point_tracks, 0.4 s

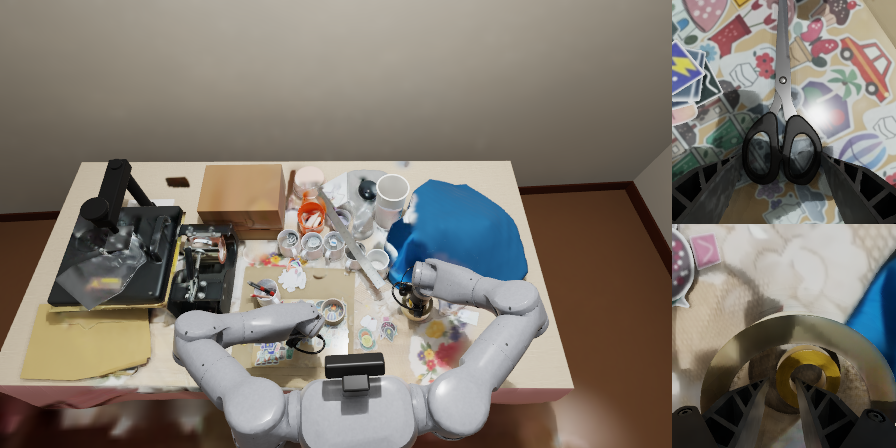R 282 290 1414, 1 52 85, 20 -84 51, 19. L -121 377 1383, -16 41 90, 56 -71 42, 58. Camera 1391, -1 -52 -86
0: (421.6, 293.3, 1.312)
1: (415.1, 311.2, 1.404)
2: (416.2, 300.8, 1.424)
10: (303.9, 327.0, 1.275)
11: (307.7, 323.9, 1.400)
12: (294.2, 342.7, 1.367)

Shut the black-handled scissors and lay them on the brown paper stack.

0: (418.2, 285.1, 1.257)
1: (411.5, 303.9, 1.350)
2: (413.2, 293.6, 1.369)
10: (302.2, 325.2, 1.255)
11: (302.7, 327.0, 1.371)
12: (296.0, 336.3, 1.355)
